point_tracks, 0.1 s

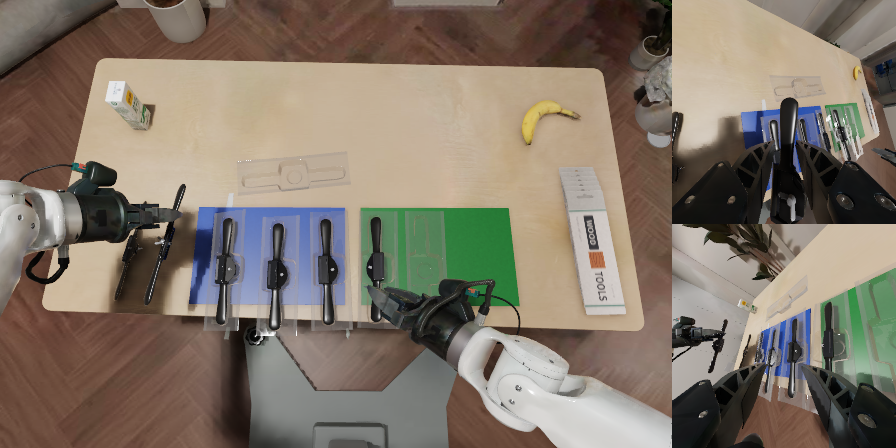R 77 118 714, -65 -37 66, 67 13 73, 43. L -283 -12 722, 57 -5 82, 82 2 -57, 24. Camera 854, -1 -29 -96
0: (440.2, 332.6, 0.635)
1: (370.6, 293.9, 0.691)
2: (392.6, 294.1, 0.737)
10: (96.5, 219.6, 0.624)
11: (177.3, 217.1, 0.710)
12: (162.0, 216.8, 0.735)

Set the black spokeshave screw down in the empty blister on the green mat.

0: (430.8, 325.6, 0.638)
1: (358.6, 289.5, 0.681)
2: (376.9, 290.6, 0.732)
10: (111.5, 221.1, 0.628)
11: (189.4, 216.5, 0.712)
12: (183.3, 217.0, 0.725)
